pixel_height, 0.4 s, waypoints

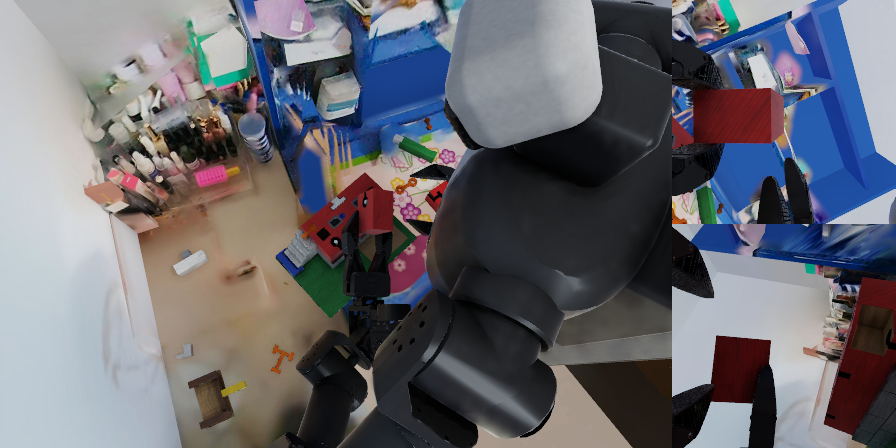R 142 777 340, -98 -19 5, -10 26 -96, 84. L 64 815 314, 3 -18 98, 92 39 5, 44. Camera 1000, 0 94 34, 100 0 0

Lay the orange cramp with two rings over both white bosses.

R439169217506509482499 L362238158485474538456
